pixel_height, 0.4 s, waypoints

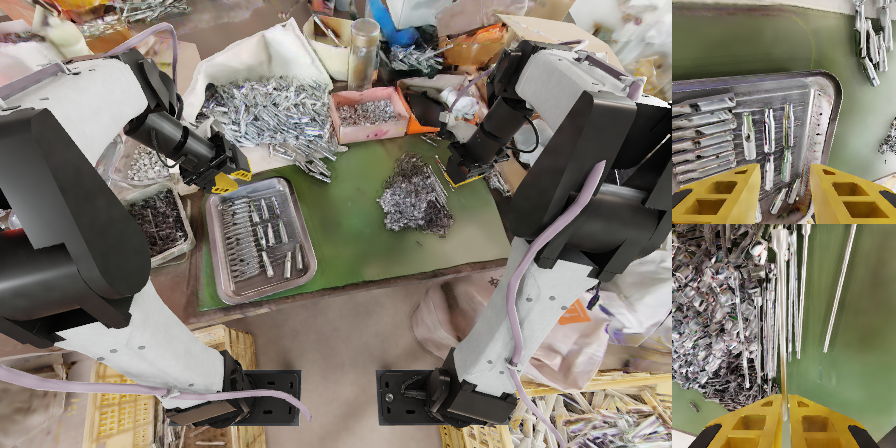R 255 488 340, -14 99 -8, 92 16 37, 2. L -186 448 312, 43 90 10, 83 -44 33, 27. Camera 550, 0 90 44, 100 0 0

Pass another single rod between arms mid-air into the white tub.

R398174104489513555499 L309163126520513449501
